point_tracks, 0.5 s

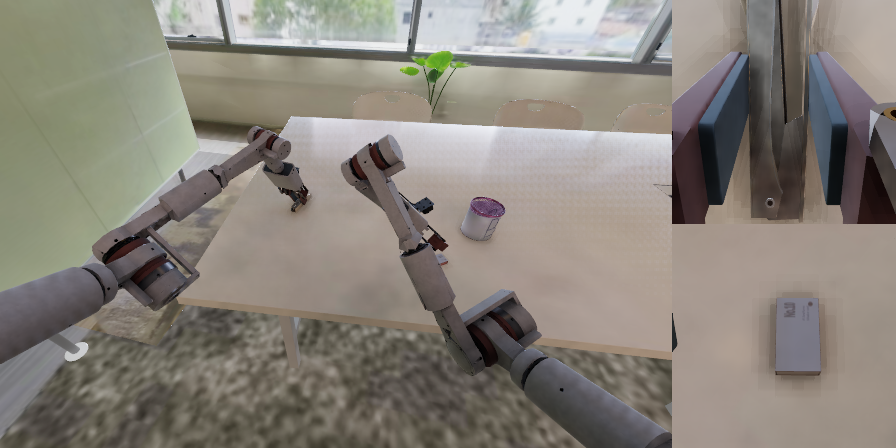R 233 29 699, 65 37 67, 39 59 -71, 77. L -118 -80 948, 19 37 91, 92 25 -30, 22. Base. Head 0 40. Camera 569, 0 -77 -64
0: (409.0, 217.0, 0.619)
1: (420.9, 224.2, 0.734)
2: (446.3, 249.4, 0.665)
10: (287.0, 180.9, 0.839)
11: (305.4, 200.9, 0.942)
12: (294.1, 198.0, 0.954)
base: (0.000, 0.000, 0.000)
head: (0.000, 0.701)

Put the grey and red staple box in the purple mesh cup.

0: (410.0, 230.7, 0.643)
1: (424.9, 239.1, 0.747)
2: (441.8, 257.2, 0.699)
10: (287.3, 180.3, 0.833)
11: (311.1, 202.2, 0.929)
12: (289.2, 196.6, 0.954)
head: (0.000, 0.699)
